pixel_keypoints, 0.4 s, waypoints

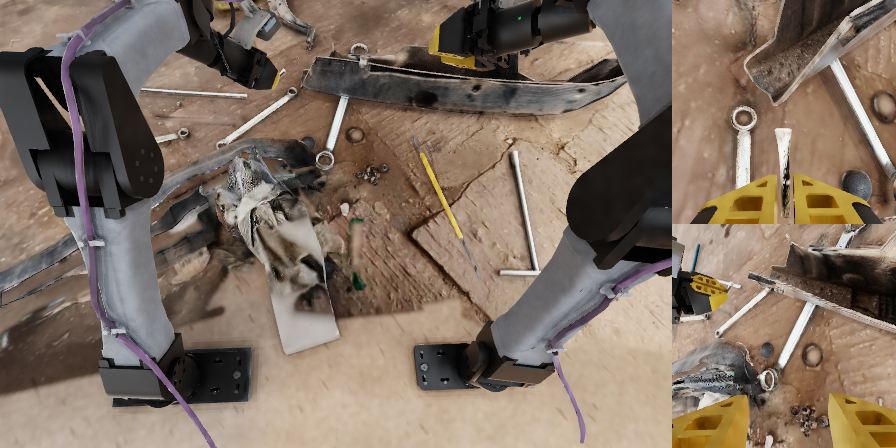R 171 -280 495, -71 -12 70, 71 -7 70, 37. L -128 -294 620, 58 -3 82, 69 54 -48, 4. Camera 584, 2 -33 -94

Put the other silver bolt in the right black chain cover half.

R683202486588223467604242482 L438197387504236354501226348
